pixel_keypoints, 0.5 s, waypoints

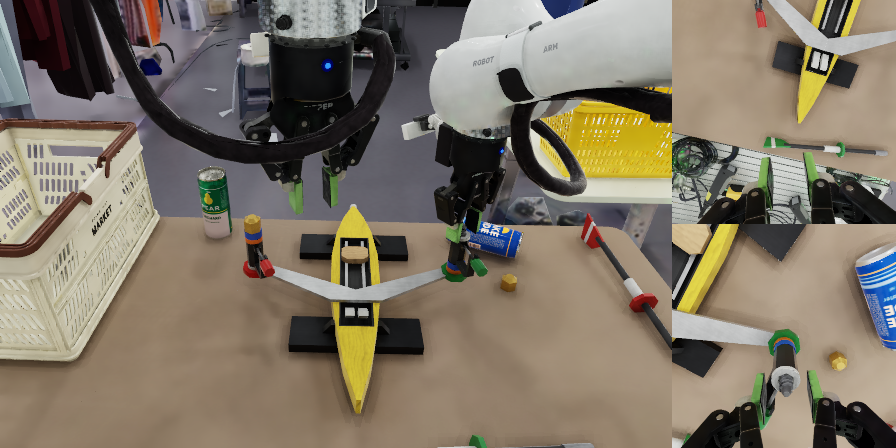R 199 8 802, -1 83 56, 78 -34 52, 42. L -25 -30 540, -2 83 56, 92 -20 32, 31. Camera 585, 2 -83 -56

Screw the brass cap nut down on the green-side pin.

R650367469624485473648466471 L475291496501450499451464497
